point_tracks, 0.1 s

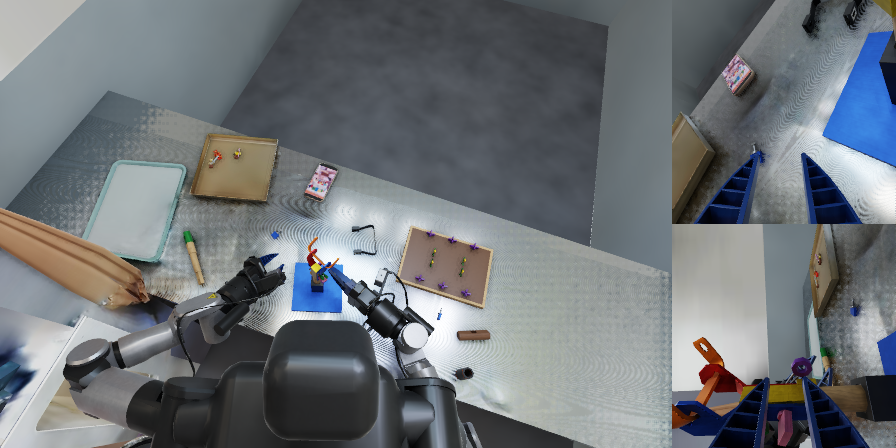R -13 138 1072, -72 -63 29, -3 45 89, 27. L -182 116 1149, 48 -42 77, 43 88 22, 34. Camera 1193, 2 -43 -90
0: (362.3, 300.1, 1.037)
1: (331.6, 268.8, 1.051)
2: (331.3, 274.3, 1.093)
10: (251.8, 282.7, 1.056)
11: (281.1, 269.0, 1.155)
12: (273.0, 254.0, 1.143)

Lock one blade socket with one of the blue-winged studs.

0: (362.3, 300.1, 1.037)
1: (331.6, 268.9, 1.052)
2: (331.3, 274.2, 1.093)
10: (247.1, 267.8, 1.074)
11: (276.9, 260.3, 1.176)
12: (265.9, 242.8, 1.173)
